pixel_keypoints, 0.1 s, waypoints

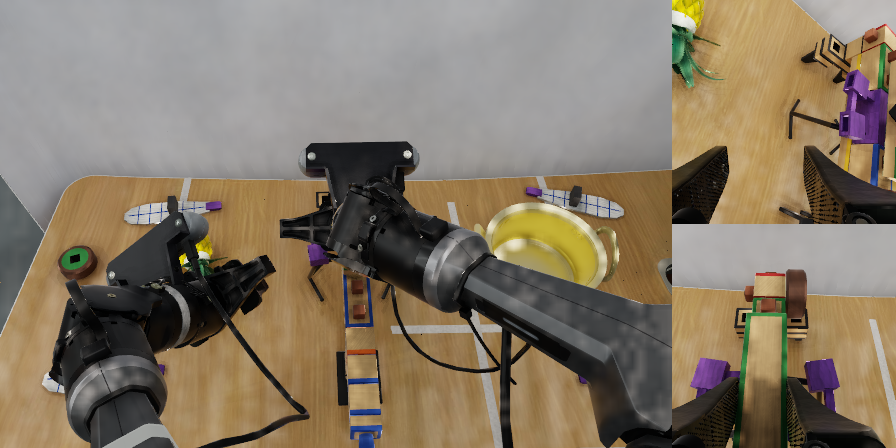R 22 -3 633, -3 -6 100, 100 -2 2, 31. L -111 81 600, 32 -4 95, 79 -55 -28, 49. Camera 661, 0 -60 -80

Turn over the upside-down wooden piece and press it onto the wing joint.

R525506502501498502535497502 L341636500427580499382628501
